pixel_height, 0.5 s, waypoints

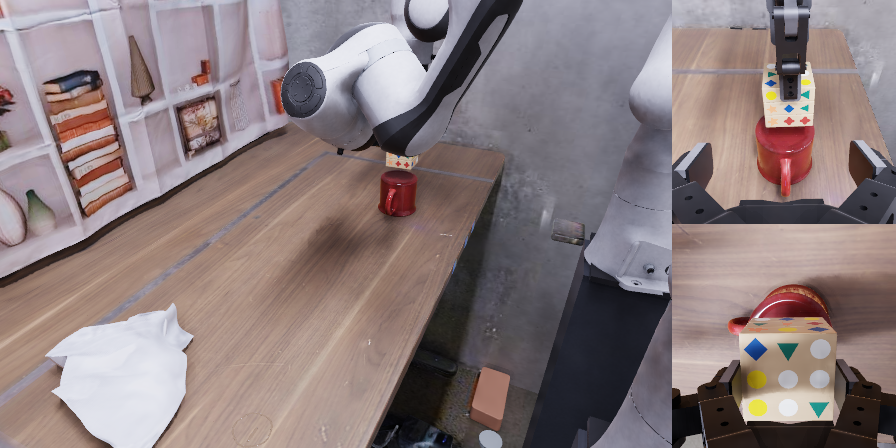R 147 349 983, -1 100 -9, 42 9 90, 53. L 78 312 858, 36 50 79, 91 0 -42, 85. Camera 516, 0 49 87, 100 0 0

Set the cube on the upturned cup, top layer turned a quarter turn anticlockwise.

R402141164509501499460 L378142205500501500500
